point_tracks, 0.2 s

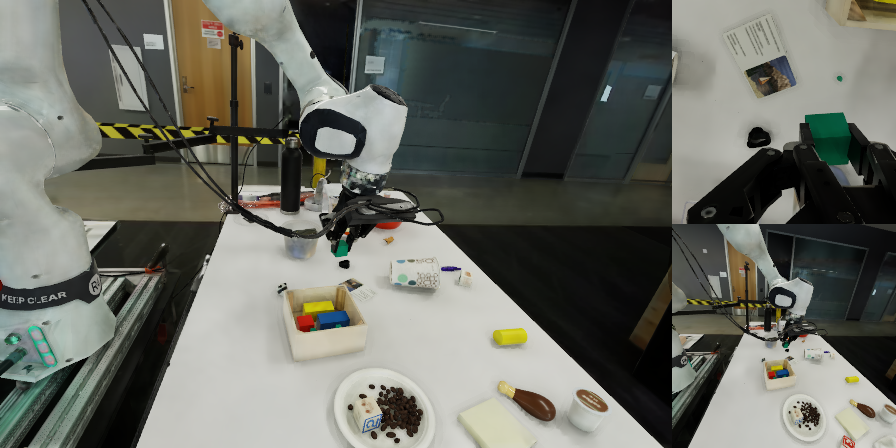R 12 50 740, -22 77 60, -92 5 -39, 30. Camera 463, 9 -91 -40
0: (354.8, 203.4, 0.668)
1: (351.4, 245.2, 0.750)
2: (331.3, 246.8, 0.731)

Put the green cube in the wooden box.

0: (348.8, 208.0, 0.628)
1: (341.8, 252.3, 0.705)
2: (333.1, 253.2, 0.698)
